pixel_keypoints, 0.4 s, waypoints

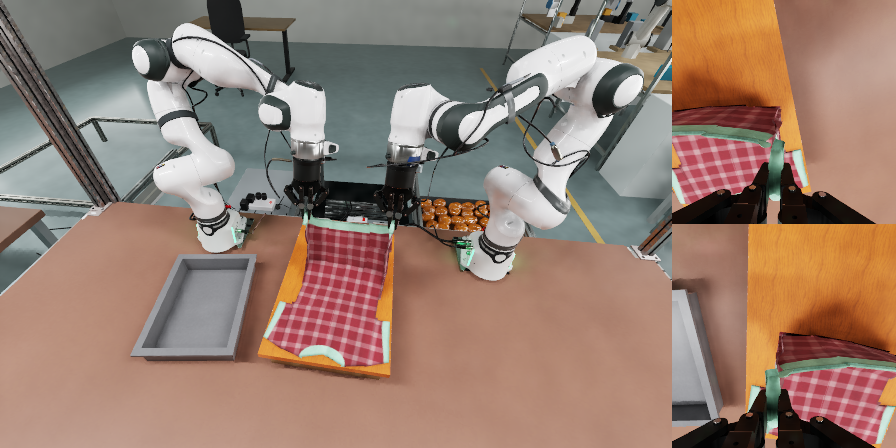R -87 -29 920, -6 87 48, 100 6 0, 12. L 160 -1 870, -5 89 44, 93 20 -30, 12. Camera 937, 0 -73 -68

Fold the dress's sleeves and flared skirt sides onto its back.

R479429545474486532481485540 L556441564552501557547498559
